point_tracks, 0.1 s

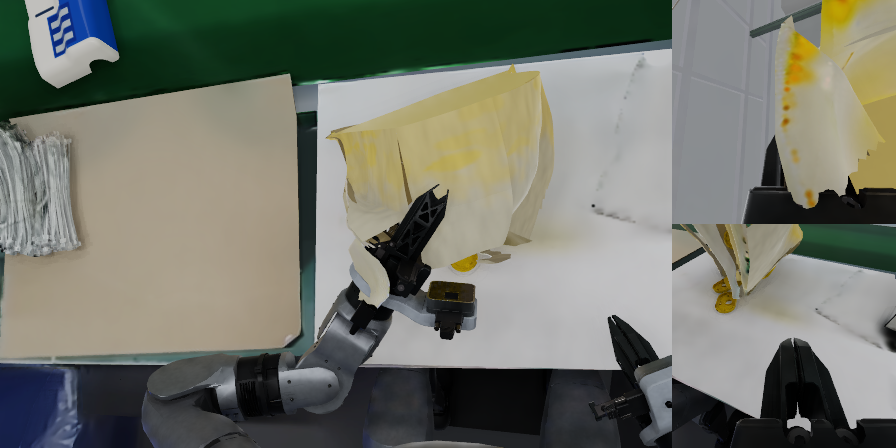R 281 104 568, -23 -76 60, 89 -41 -18, 0. L 94 -28 487, 46 -80 -39, 25 -30 92, 5. Camera 711, -26 -17 -95
0: (688.2, 446.9, 0.496)
1: (606.0, 331.2, 0.570)
2: (625.5, 323.6, 0.566)
10: (377.5, 296.3, 0.533)
11: (446.7, 188.4, 0.498)
12: (444.6, 195.6, 0.475)

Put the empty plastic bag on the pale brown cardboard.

0: (688.0, 446.8, 0.496)
1: (605.7, 331.1, 0.570)
2: (625.3, 323.5, 0.566)
10: (380.0, 301.4, 0.530)
11: (449.3, 197.2, 0.483)
12: (448.6, 206.6, 0.465)
